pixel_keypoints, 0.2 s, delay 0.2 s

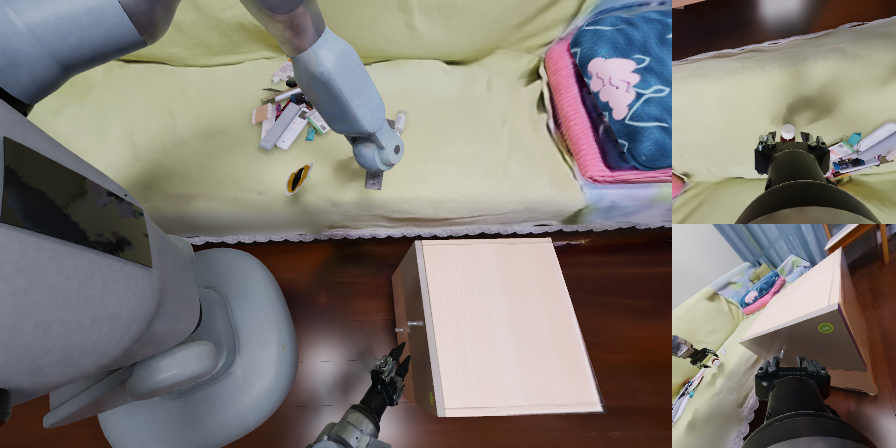R 164 303 726, 59 -46 66, 36 89 29, 40. L 110 -218 915, 8 -22 97, -99 -11 6, 59. Camera 1082, -1 -41 -91

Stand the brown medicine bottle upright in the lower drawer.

R533734584552665585557696587 L538393520530391516543393519
